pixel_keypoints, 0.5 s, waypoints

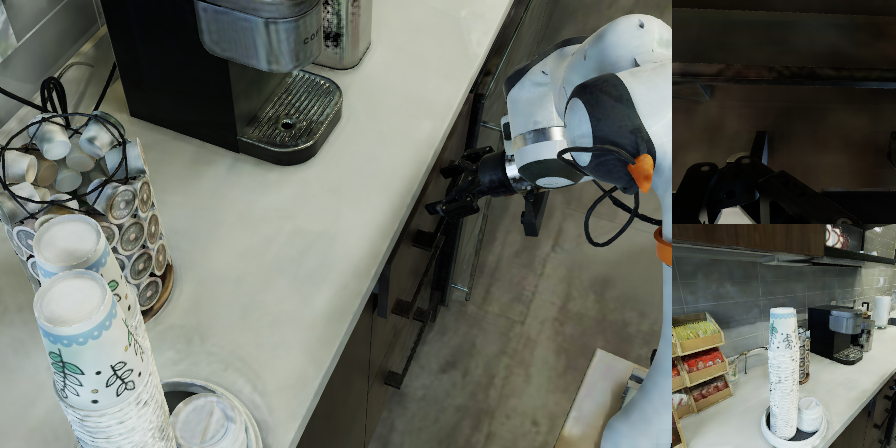R 174 -56 1451, -73 19 66, -36 71 -60, 88. Camera 996, 0 -64 -77

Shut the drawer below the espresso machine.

R640428513595418515574482514
